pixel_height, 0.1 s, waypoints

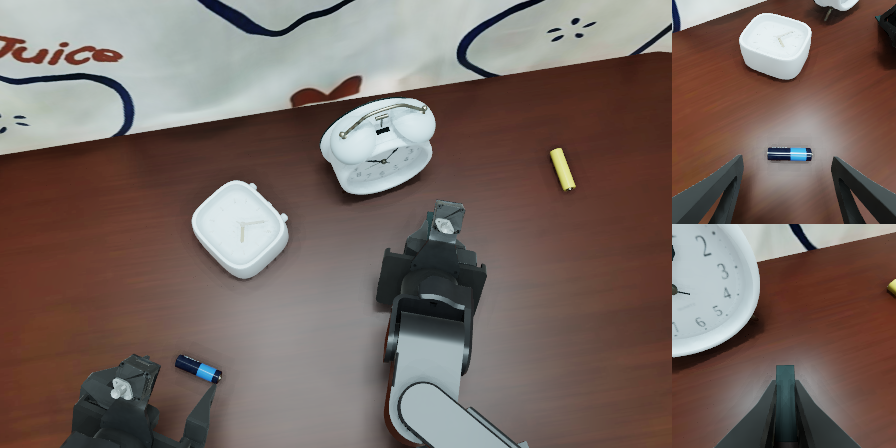R 107 727 215, 14 57 81, 98 0 -17, 14. L -153 674 50, 28 67 69, 93 0 -38, 69. Camera 739, 0 96 30, 100 0 0

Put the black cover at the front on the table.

R434230026500500499486 L175382065501500500501
